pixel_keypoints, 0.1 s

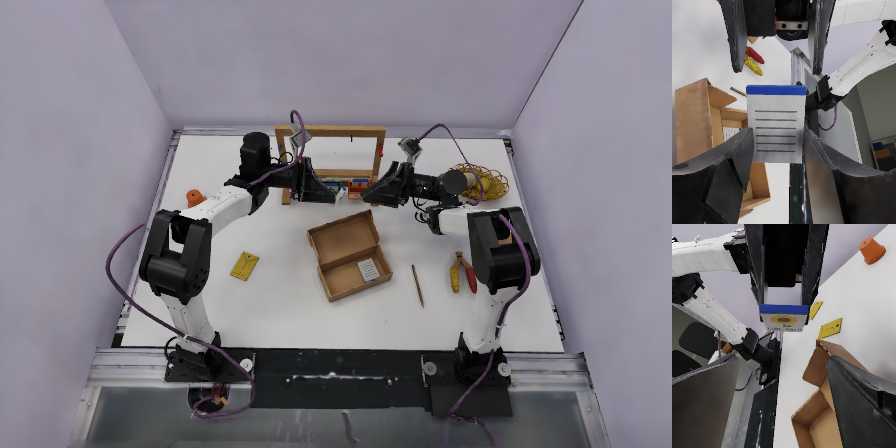R 77 -72 895, -99 -14 -6, -3 -19 98, 70. L -13 -66 893, 99 9 5, 3 18 -98, 43. Camera 974, 1 -50 -87

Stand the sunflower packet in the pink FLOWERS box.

R581466500534458496530452504 L444451500495460506494456494
